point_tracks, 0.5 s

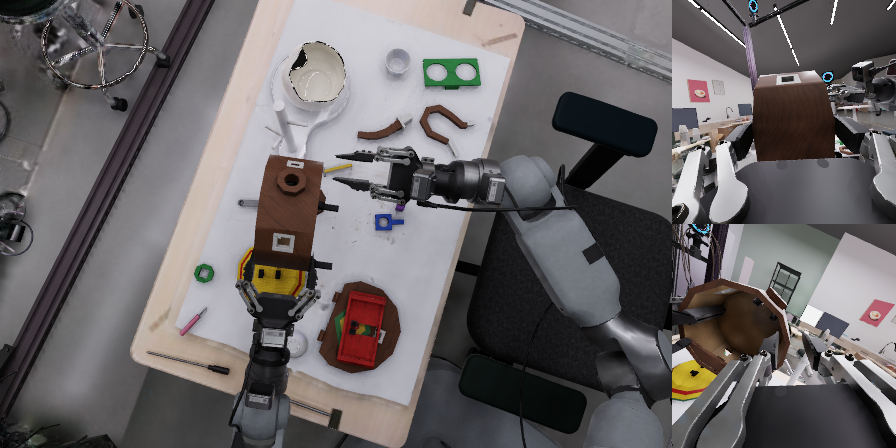R 8 -88 781, -99 -12 -5, 13 -94 -31, 35. L -84 42 803, 15 -97 -18, 99 14 6, 88. Camera 1037, 1 -13 -99
0: (415.3, 177.5, 0.788)
1: (338.5, 185.0, 0.790)
2: (343.2, 150.8, 0.773)
10: (274.7, 319.2, 0.825)
11: (317.0, 254.5, 0.807)
12: (250.9, 245.4, 0.800)

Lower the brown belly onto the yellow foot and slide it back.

0: (414.4, 177.3, 0.797)
1: (338.4, 184.4, 0.796)
2: (343.2, 150.2, 0.785)
10: (273.7, 319.5, 0.810)
11: (304.7, 252.1, 0.790)
12: (262.1, 246.1, 0.785)
